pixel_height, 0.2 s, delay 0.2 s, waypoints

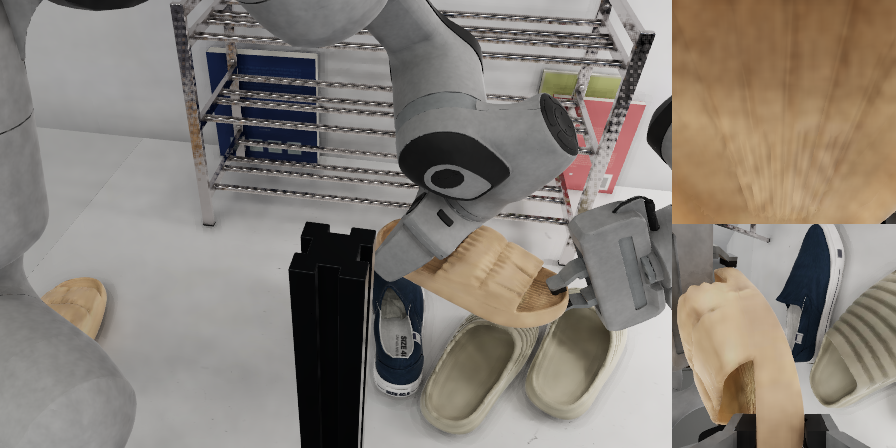R 277 528 503, -88 46 -13, 46 89 7, 23. L 78 521 596, -51 80 31, -51 1 -86, 76. Camera 704, 0 64 77, 100 0 0

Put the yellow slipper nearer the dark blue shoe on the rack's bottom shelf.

R561293177500500501477 L393239183500500501502
